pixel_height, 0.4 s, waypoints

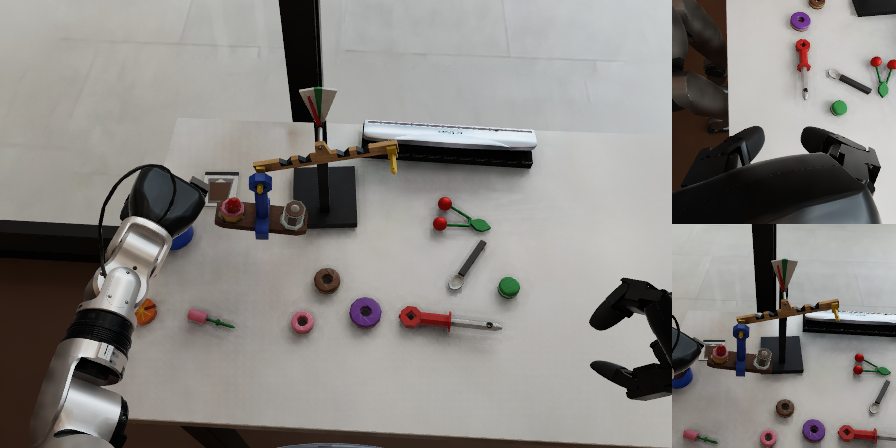R 267 583 194, -55 82 17, 16 -9 98, 33, tips -14 57 126, -14 99 124, -48 37 56. L -234 685 396, -22 97 12, 50 0 87, 66, tips 29 47 123, 30 124 129, 51 42 48. Camera 709, -1 86 50, 100 1 0

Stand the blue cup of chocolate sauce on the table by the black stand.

R602344126500500500497t500499500i500499500 L174225026501502500507t500501500i500499500m500500500
